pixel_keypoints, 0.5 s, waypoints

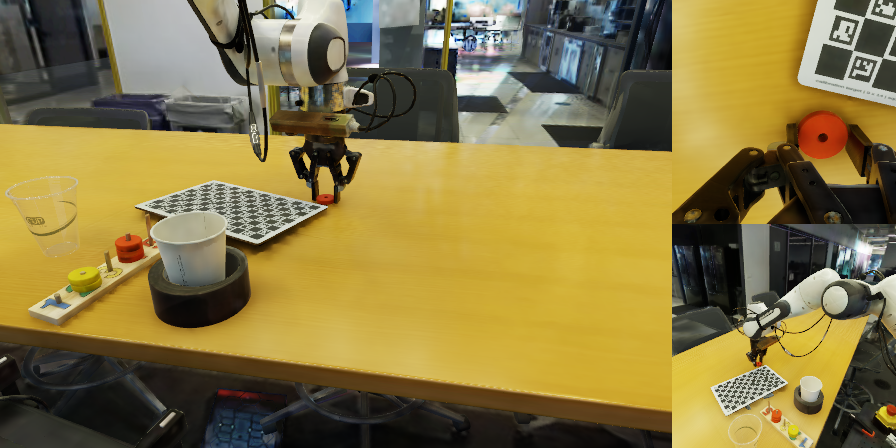R -19 -56 882, 1 90 43, -95 -13 30, 37. Camera 349, -1 -90 -44

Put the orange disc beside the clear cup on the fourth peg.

R459322420467422431457420419
